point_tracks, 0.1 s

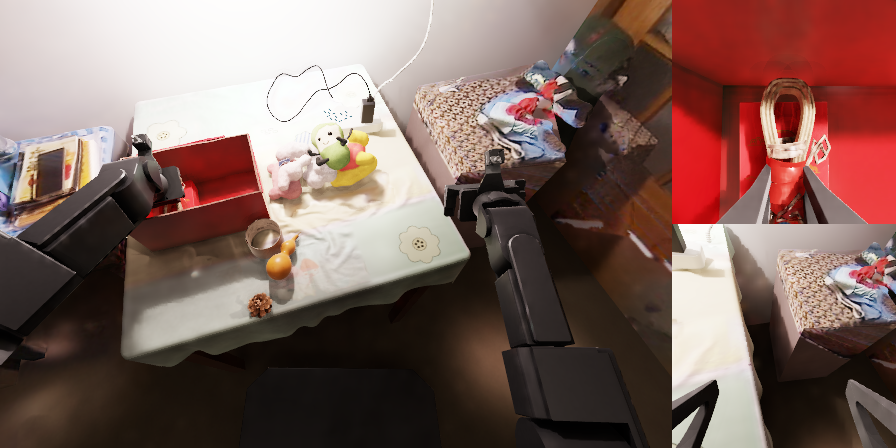R 295 -77 640, 10 -46 88, 99 -6 -14, 99. L -370 -64 672, -14 9 99, 95 -25 16, 20. Base. Camera 621, 1 -50 -86
0: (494.7, 211.9, 0.534)
1: (444.9, 190.2, 0.648)
2: (503.6, 186.0, 0.631)
10: (145.2, 183.3, 0.554)
11: (180.8, 193.3, 0.675)
12: (162.2, 197.5, 0.669)
base: (0.000, 0.000, 0.000)

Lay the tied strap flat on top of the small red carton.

0: (494.8, 211.9, 0.534)
1: (445.0, 190.3, 0.648)
2: (503.7, 186.1, 0.631)
10: (145.8, 185.7, 0.556)
11: (178.7, 196.3, 0.676)
12: (165.5, 199.3, 0.672)
